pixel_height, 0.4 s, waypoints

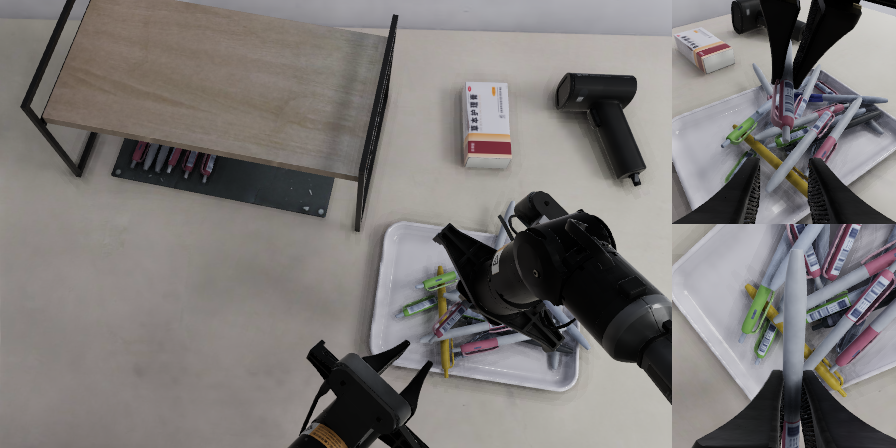R 156 751 211, -15 98 14, 70 20 -69, 9. L 81 756 137, 65 36 67, 72 0 -70, 26. Camera 877, 0 93 37, 100 0 0

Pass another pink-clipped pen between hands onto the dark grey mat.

R476296126500500500491 L444329121502500498501
